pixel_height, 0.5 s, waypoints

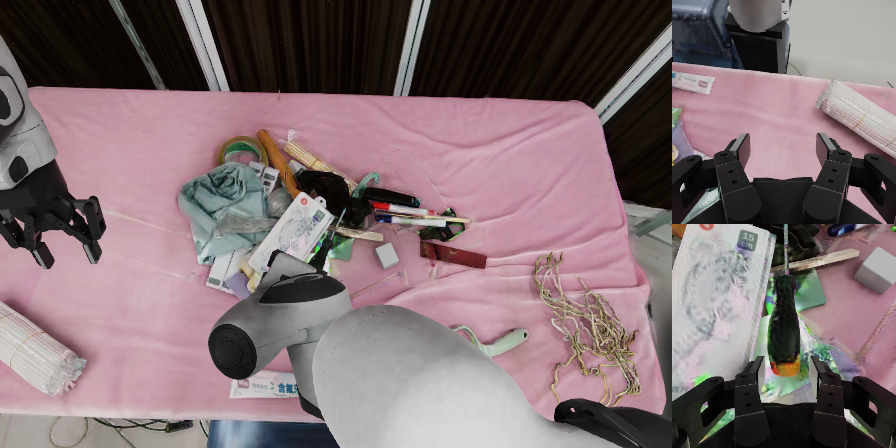R -44 815 192, 22 86 46, 90 0 -43, 41. L -390 625 188, 7 82 -56, -99 0 -12, 59. Camera 859, 1 93 36, 100 -1 0

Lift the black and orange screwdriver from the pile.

R310283041500501500460 L070256233
